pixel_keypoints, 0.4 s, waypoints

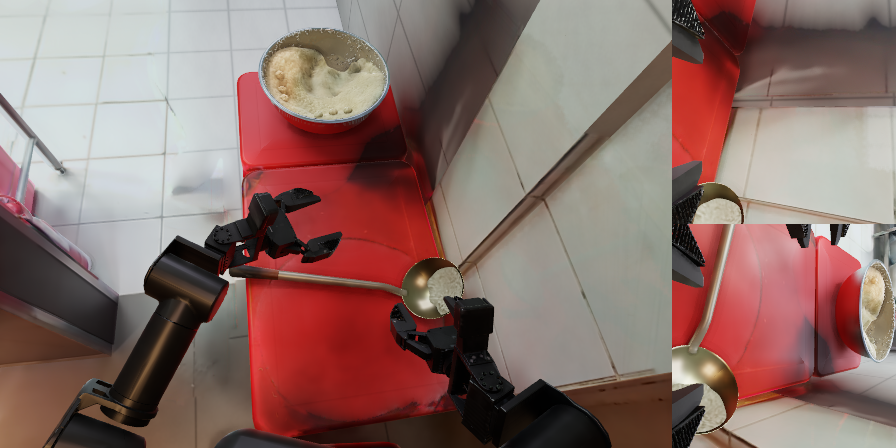R 162 141 786, -18 -45 87, 98 -11 15, 82. L -4 -19 859, 82 -27 50, 48 80 -36, 82. Camera 931, 8 -45 -89

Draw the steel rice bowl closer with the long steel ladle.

L460535539511586525509520537
